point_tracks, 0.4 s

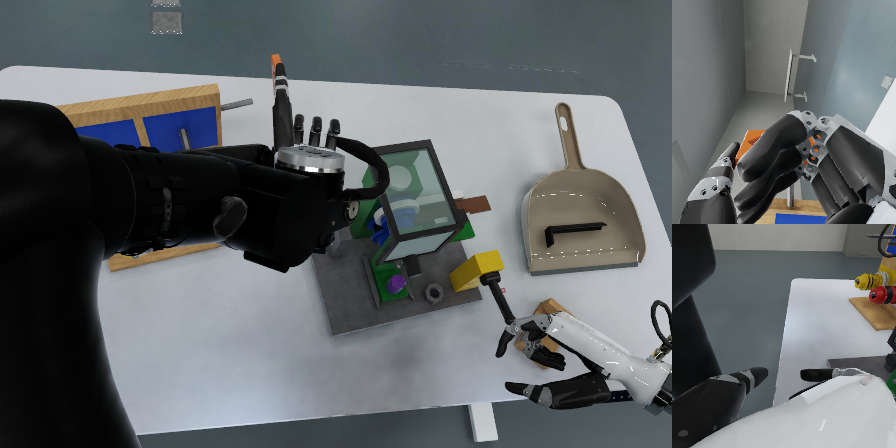R 205 176 604, -97 24 10, -19 -91 37, 29, tips -33 99 196, -38 153 215, -44 110 161, -64 116 153, -85 122 146. L -67 -159 618, -36 -87 34, -7 38 92, 78, tips 38 88 191, 40 194 202, 46 120 151, 68 124 144, 89 128 137. Camera 762, 18 -40 -90
0: (606.8, 348.2, 0.592)
1: (512.0, 390.3, 0.595)
2: (499.4, 349.0, 0.613)
3: (-0.033, 0.099, 0.196)
4: (-0.038, 0.153, 0.215)
5: (-0.044, 0.110, 0.161)
6: (-0.064, 0.116, 0.153)
7: (-0.085, 0.122, 0.146)
10: (315.2, 177.0, 0.578)
11: (283.0, 118.5, 0.663)
12: (280.3, 69.0, 0.573)
13: (0.038, 0.088, 0.191)
14: (0.040, 0.194, 0.202)
15: (0.046, 0.120, 0.151)
16: (0.068, 0.124, 0.144)
17: (0.089, 0.128, 0.137)

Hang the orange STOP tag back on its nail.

0: (606.7, 348.3, 0.592)
1: (512.6, 392.4, 0.594)
2: (498.7, 347.2, 0.614)
4: (-0.038, 0.152, 0.215)
10: (310.0, 183.0, 0.587)
11: (276.4, 121.9, 0.665)
12: (273.8, 81.5, 0.588)
